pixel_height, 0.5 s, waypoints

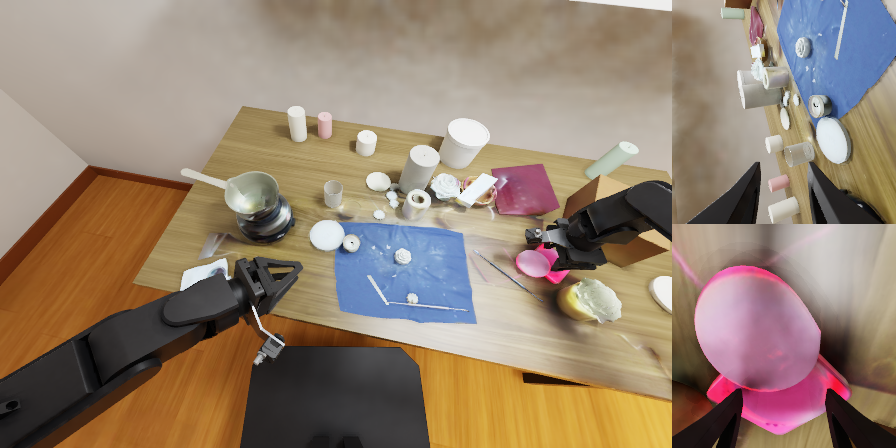R 531 551 238, 10 100 -2, 14 1 99, 56. L -63 420 148, 75 39 53, -32 92 -23, 31. Base. Camera 579, 2 86 51, 100 -2 0

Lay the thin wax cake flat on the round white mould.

R543257030501499508521 L293273158499499500499 B500500500
